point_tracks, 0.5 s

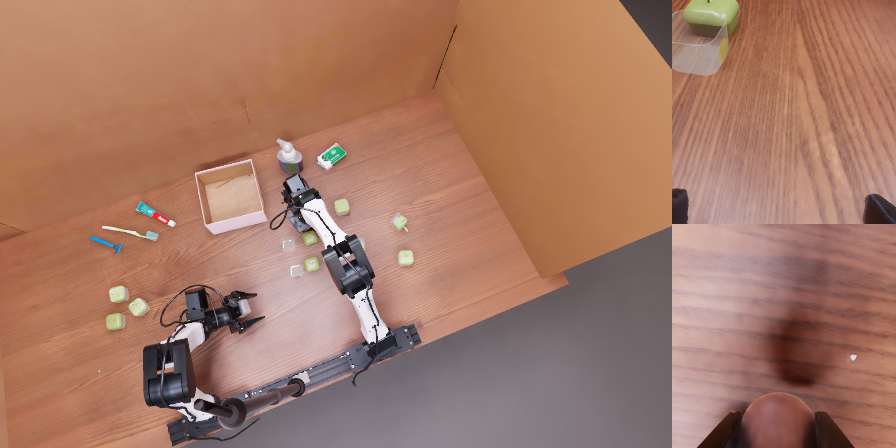R -95 -9 1454, -8 21 98, 81 -56 18, 27. L -241 252 1370, 84 -18 51, 37 88 -31, 69. Camera 1429, 0 -30 -95
0: (307.2, 212.4, 1.337)
1: (300.6, 225.1, 1.449)
2: (312.5, 217.0, 1.458)
10: (217.6, 318.4, 1.309)
11: (261.0, 320.9, 1.356)
12: (251.7, 293.5, 1.383)

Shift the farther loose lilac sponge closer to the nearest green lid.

0: (307.3, 214.2, 1.358)
1: (299.3, 228.9, 1.469)
2: (314.8, 218.4, 1.481)
10: (217.6, 318.4, 1.309)
11: (261.1, 321.1, 1.356)
12: (251.7, 293.4, 1.383)
